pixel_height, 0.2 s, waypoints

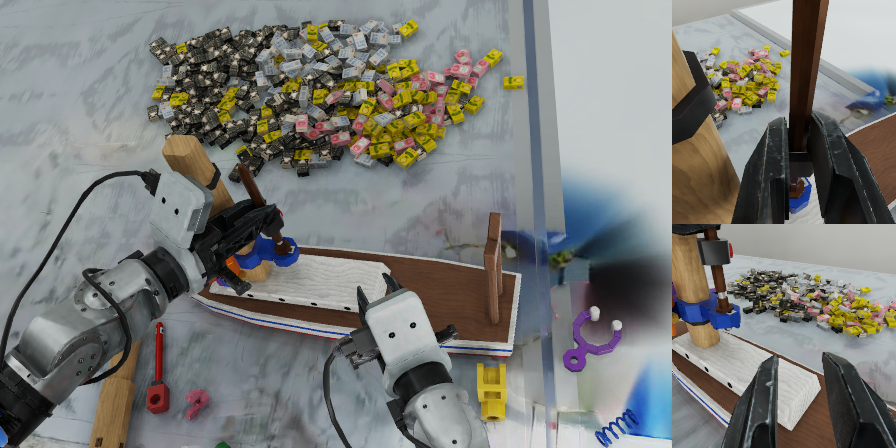R -89 595 333, -36 7 93, 93 0 36, 22. L -191 533 402, 67 25 70, 72 1 -70, 10. Camera 717, -17 81 56, 98 21 0

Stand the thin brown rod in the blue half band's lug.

R375288122500500500501 L262209184500500500490
